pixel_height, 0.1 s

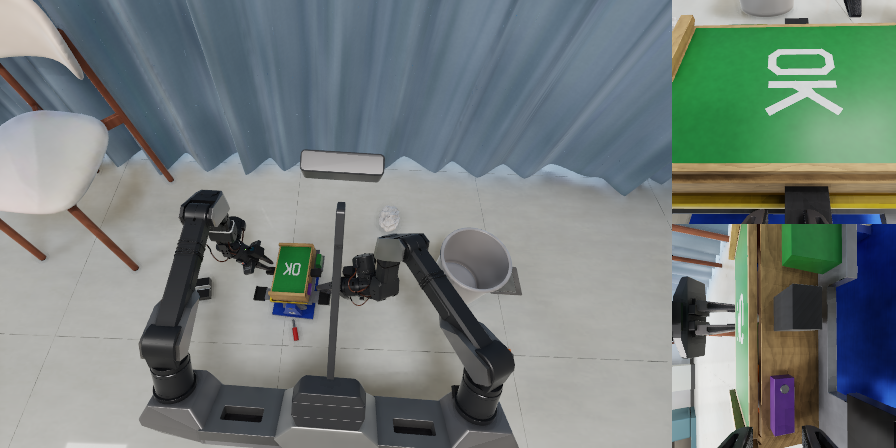R -27 1109 376, -88 46 10, 46 89 -5, 26. L -213 1143 473, 66 75 -8, -11 -1 -99, 19. Camera 1284, 2 87 49, 100 -2 0

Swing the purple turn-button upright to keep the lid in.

R322289175500500500474 L269265141500500500501
